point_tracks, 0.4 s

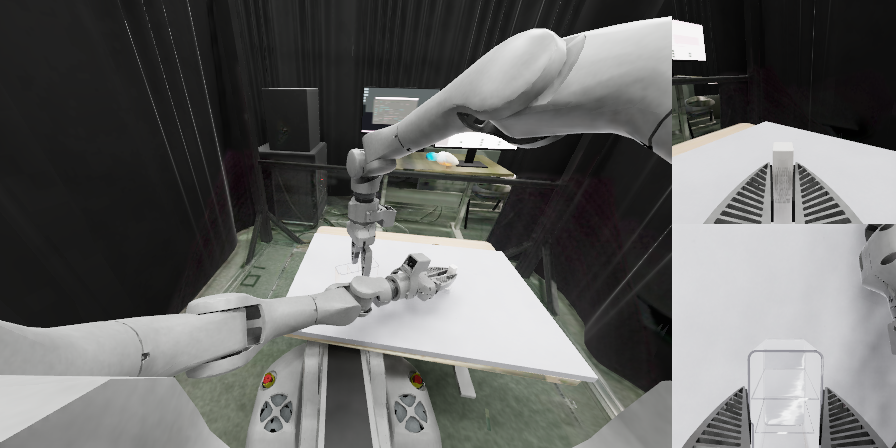R 76 140 731, 0 87 49, 32 47 -82, 71. L 362 159 729, 89 -6 46, 43 45 -78, 20. Base. Camera 570, 0 -87 -50
0: (362.2, 236.2, 0.672)
1: (354.4, 259.4, 0.769)
2: (366.1, 277.2, 0.694)
10: (422.7, 280.5, 0.674)
11: (454.9, 278.0, 0.713)
12: (444.7, 270.3, 0.744)
base: (0.000, 0.000, 0.000)

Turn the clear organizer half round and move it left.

0: (361.5, 236.1, 0.674)
1: (354.6, 260.5, 0.764)
2: (364.0, 275.2, 0.703)
10: (422.9, 281.2, 0.676)
11: (453.3, 277.6, 0.720)
12: (446.2, 272.1, 0.742)
